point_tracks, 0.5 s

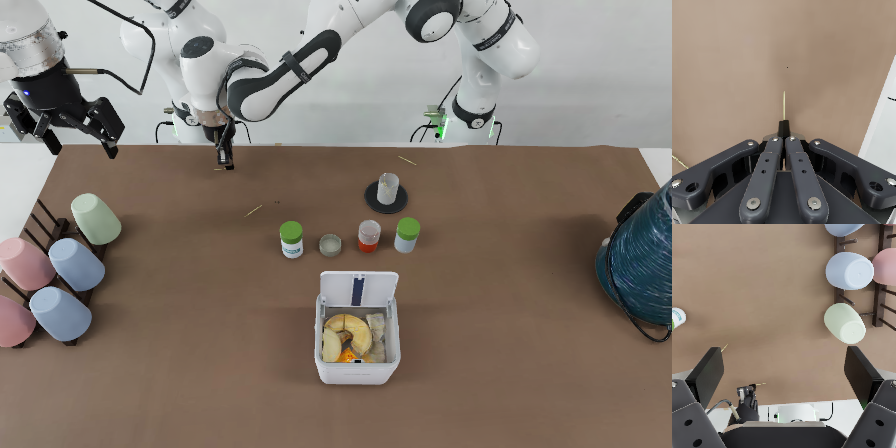R -396 -112 713, -2 60 80, -100 -7 3, 88. L -278 -153 1173, 0 58 81, -13 -81 58, 1. Camera 889, 2 -59 -81
0: (49.6, 90.6, 0.617)
1: (120.0, 156.1, 0.711)
2: (53.5, 151.3, 0.715)
10: (220.1, 131.0, 1.076)
11: (229.6, 162.6, 1.180)
12: (229.6, 168.5, 1.167)

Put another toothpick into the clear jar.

10: (254.3, 126.0, 0.976)
11: (262.3, 143.2, 1.096)
12: (267.4, 149.1, 1.092)
